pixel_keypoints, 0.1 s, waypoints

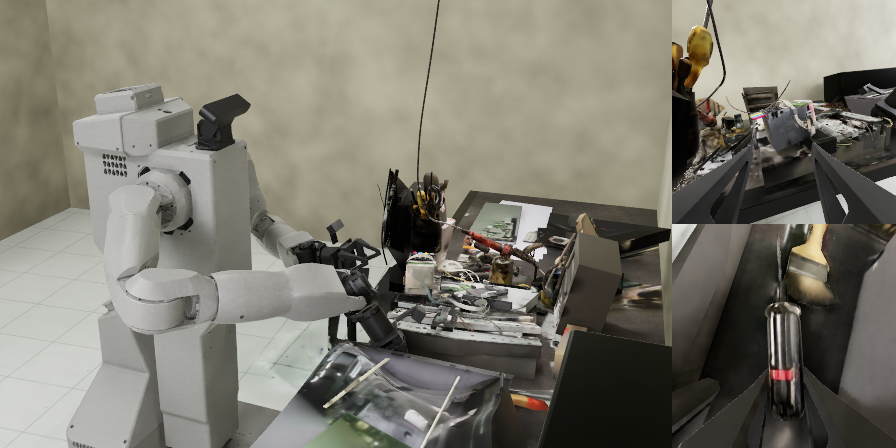R 152 313 1708, 56 82 10, -6 16 -99, 33. L 91 87 2073, 81 -2 -58, -53 39 -75, 63. Base. Camera 920, 0 -94 -34

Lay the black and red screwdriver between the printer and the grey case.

R546654495577718486577723505 L498549500525560499543538501 B499500500
